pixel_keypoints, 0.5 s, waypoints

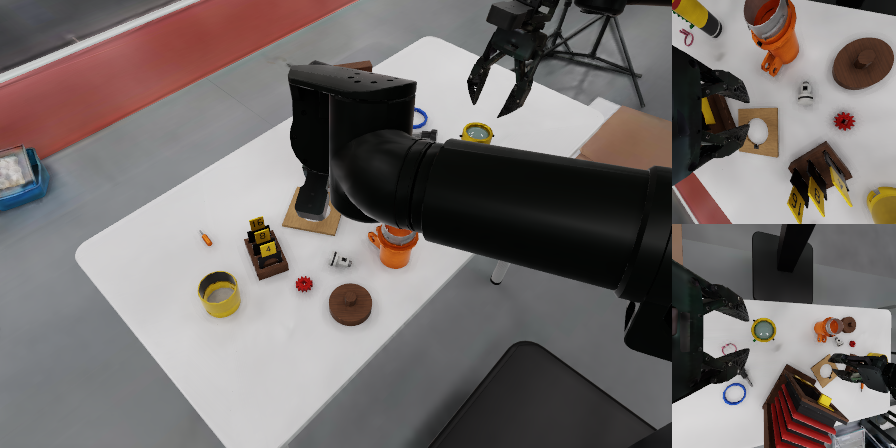R 306 -232 963, -23 76 61, -70 -57 44, 55. L -4 -47 986, 6 42 91, -97 -18 15, 45. Camera 789, 0 -63 -77

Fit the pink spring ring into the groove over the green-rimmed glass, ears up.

R687266556663356554645328556 L494422500484462499512470500
